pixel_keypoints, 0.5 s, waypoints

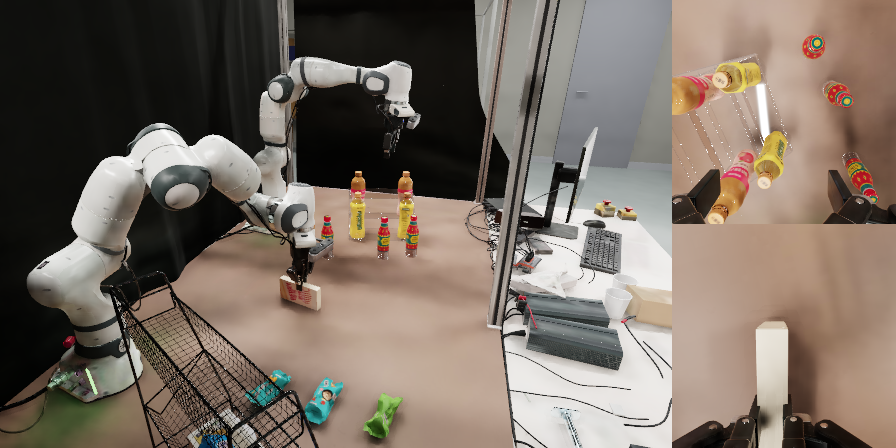R -116 205 1391, -3 92 39, -52 31 -79, 19. L 215 -278 1677, -8 88 47, -35 42 -84, 88. Camera 805, 0 -92 -39

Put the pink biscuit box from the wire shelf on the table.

R464541506466587501463591511
